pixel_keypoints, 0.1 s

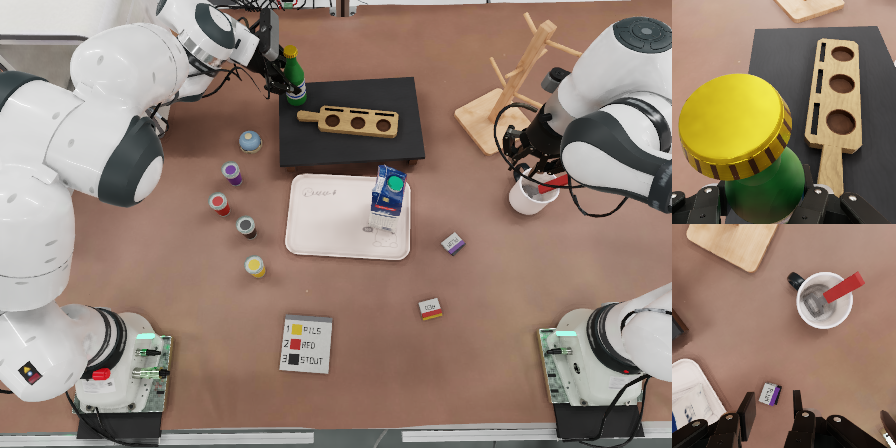R 370 -111 863, 1 35 94, 87 45 -18, 36. L -101 -361 1102, 66 23 72, 5 94 -35, 53. Camera 1037, -2 -35 -94

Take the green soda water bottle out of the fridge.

R712368500671407501700426499 L428254513465296517464280504
